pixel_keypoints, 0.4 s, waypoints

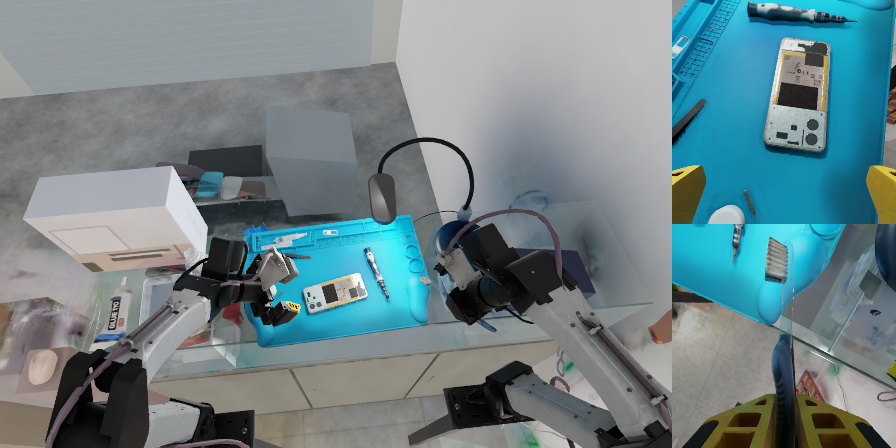R 247 160 781, -14 35 92, 84 -45 30, 10. L -111 145 874, 68 13 72, 42 74 -53, 94. Camera 909, -2 -54 -84

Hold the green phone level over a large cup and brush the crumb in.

R667607477632624485641617480 L412596512466636501452567506
